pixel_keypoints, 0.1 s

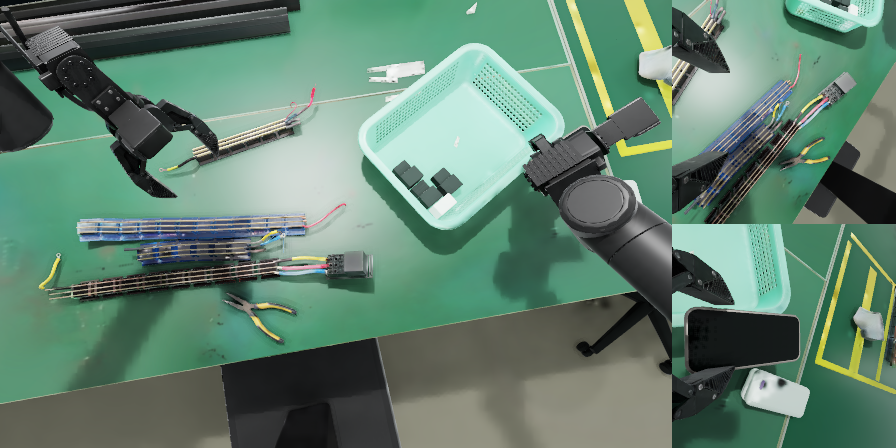R 444 -118 697, 47 -16 87, 53 84 -13, 78. L -246 -84 609, 29 44 85, -67 73 -15, 96. Camera 808, 0 -20 -98

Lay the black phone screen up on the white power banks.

R756434498746421489759458493 L312362500340462501385397499
